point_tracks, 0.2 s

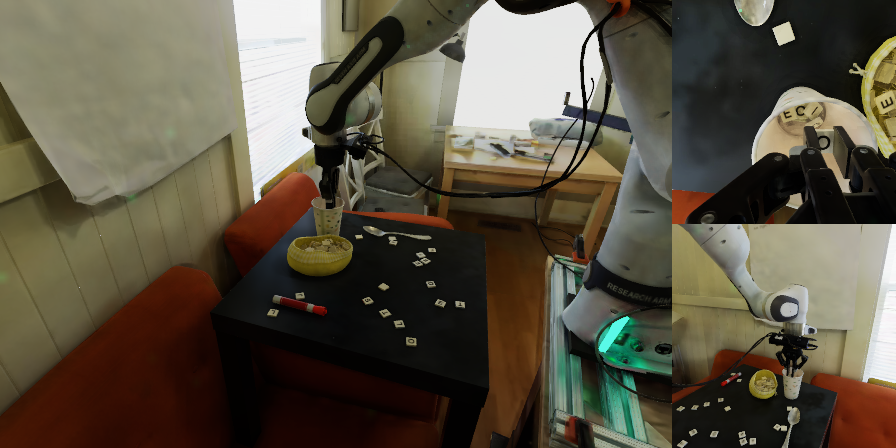R -14 -53 976, 2 89 46, -20 45 -87, 17. Camera 520, 1 -88 -47
0: (329.4, 161.2, 0.922)
1: (332.4, 201.6, 0.993)
2: (329.4, 207.2, 0.960)

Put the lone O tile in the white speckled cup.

0: (327.9, 168.8, 0.938)
1: (329.1, 209.2, 1.003)
2: (327.5, 212.3, 0.985)
